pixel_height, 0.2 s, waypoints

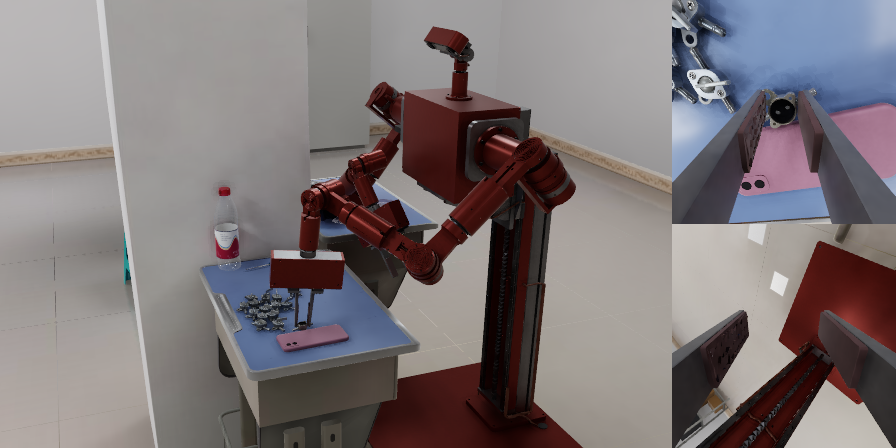R 172 799 1835, 40 81 -44, -55 59 59, 53. L -77 804 1554, -9 99 8, 99 8 12, 23. Camera 830, 0 34 94, 100 0 0

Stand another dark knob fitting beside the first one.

R400269031500500500501 L303308053500498500488
